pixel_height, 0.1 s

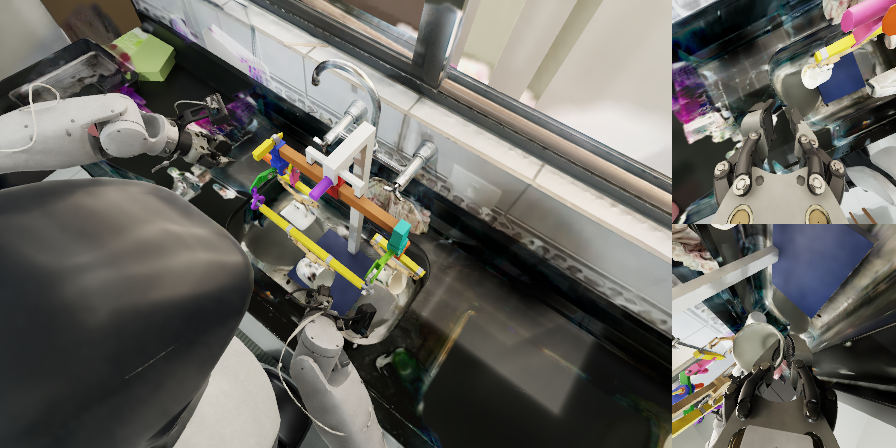R -39 891 269, 0 70 71, -34 67 -66, 8. L -258 727 546, 57 77 28, 45 0 -89, 19. Camera 931, 0 89 45, 100 0 0

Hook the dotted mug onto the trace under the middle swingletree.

R320291040500500500492 L228157203500500500501
